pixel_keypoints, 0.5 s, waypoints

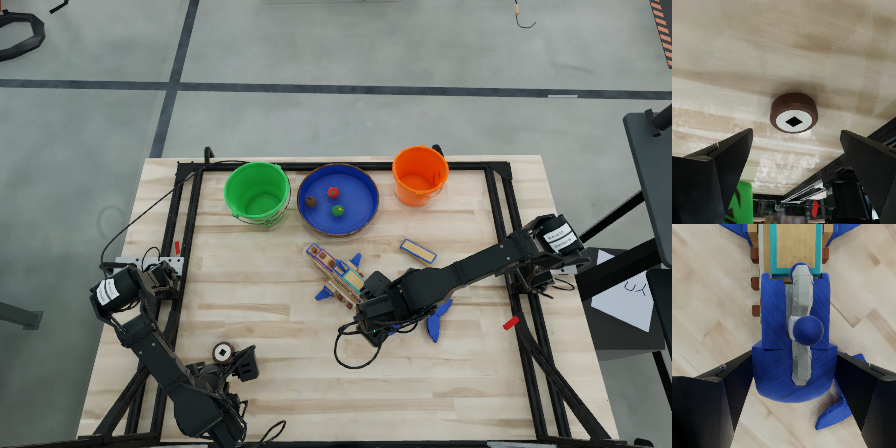R 115 198 925, -16 26 95, 68 -67 30, 60. L -271 317 921, -12 -5 99, -97 23 -10, 72. Camera 1021, -2 -43 -90

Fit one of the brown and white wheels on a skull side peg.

R566621488536649486563603492 L374739500363712500405695501
